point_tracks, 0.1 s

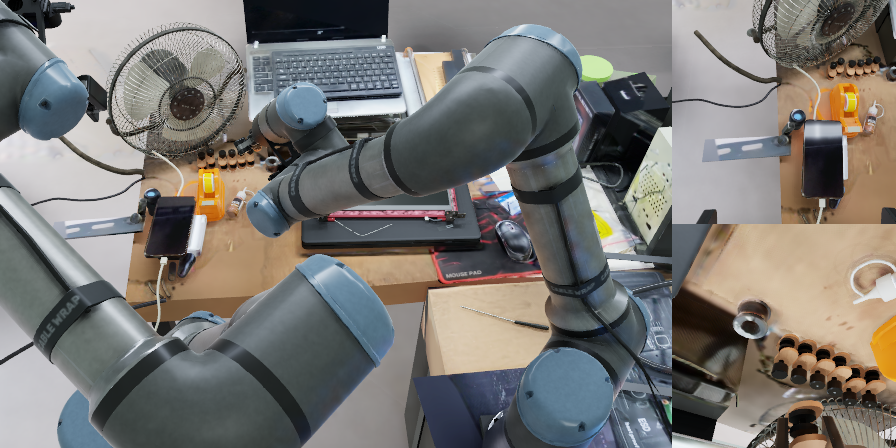R -164 -170 1352, -37 7 93, -79 50 -35, 22. L -389 -153 954, -1 23 97, 100 -5 3, 88. Camera 1032, 0 -66 -75
0: (271.7, 128.6, 1.240)
1: (264.0, 135.8, 1.359)
2: (246.8, 145.3, 1.345)
10: (29.0, 80.8, 0.838)
11: (103.0, 115.9, 0.956)
12: (27.4, 119.4, 0.953)

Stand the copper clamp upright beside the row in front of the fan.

0: (263.6, 131.9, 1.242)
1: (250.2, 141.3, 1.355)
2: (241.7, 145.2, 1.348)
10: (29.0, 80.7, 0.838)
11: (103.1, 115.9, 0.956)
12: (27.4, 119.4, 0.953)
